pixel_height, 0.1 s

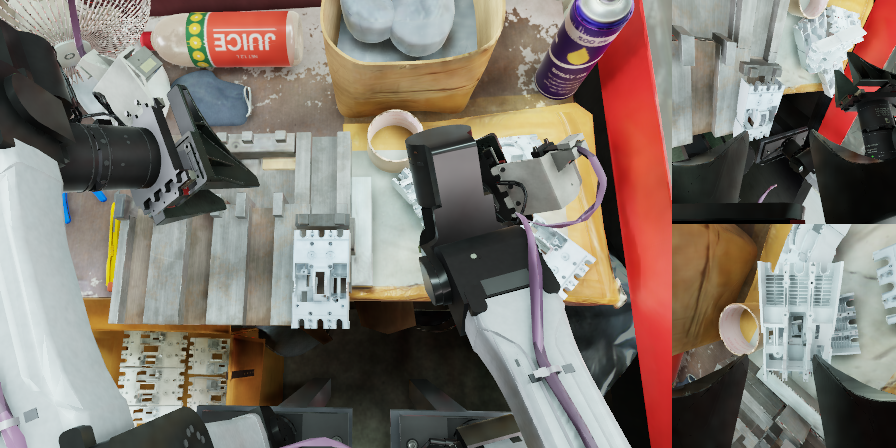R 109 569 188, 33 72 61, 45 45 -77, 58. L -148 466 155, 53 79 30, 76 -60 24, 57. Camera 706, -7 97 23, 100 7 0

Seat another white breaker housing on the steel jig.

R449191111493500498499 L229188240500500500499
